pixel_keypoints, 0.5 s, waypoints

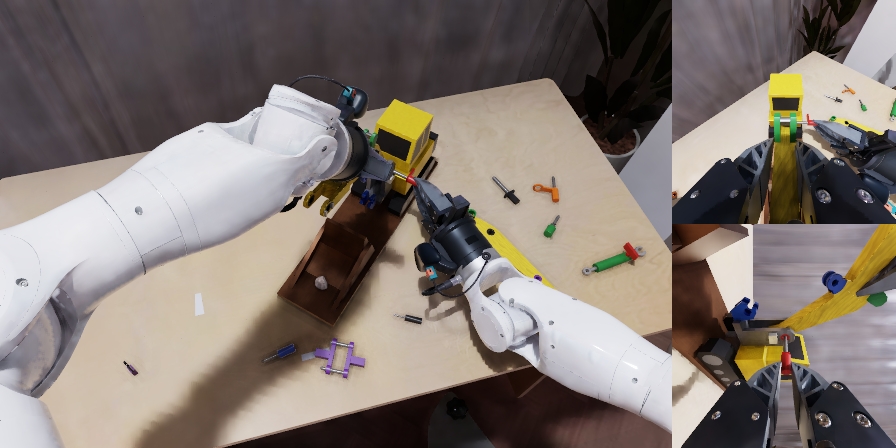R 143 -62 863, -48 -74 47, 2 -55 -84, 11. L 38 -97 773, 34 -6 94, 86 42 -29, 20. Camera 819, 0 -54 -84

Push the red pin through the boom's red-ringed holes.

R622522503579447498581436509 L497394501531407505520399497
